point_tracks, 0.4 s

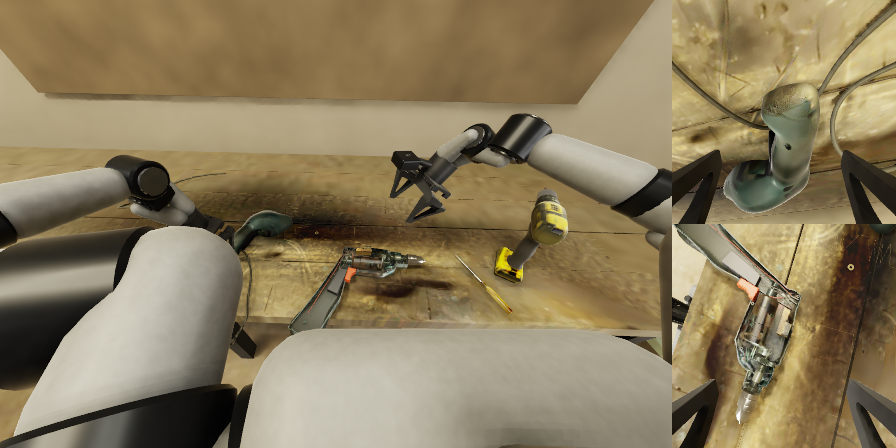R 159 -43 523, -54 67 51, -24 -70 67, 89. L -308 51 563, 5 53 85, -95 -24 21, 84. Base. Camera 535, 1 -69 -72
0: (441.6, 165.2, 0.462)
1: (413.4, 221.6, 0.486)
2: (392.9, 192.2, 0.559)
10: (187.1, 218.5, 0.461)
11: (200.1, 238.7, 0.574)
12: (233.7, 249.2, 0.553)
base: (0.000, 0.000, 0.000)

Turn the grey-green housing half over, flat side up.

0: (441.6, 165.3, 0.462)
1: (413.4, 221.6, 0.486)
2: (392.9, 192.3, 0.559)
10: (187.2, 218.4, 0.461)
11: (200.2, 238.8, 0.574)
12: (233.7, 249.2, 0.552)
base: (0.019, 0.004, 0.000)
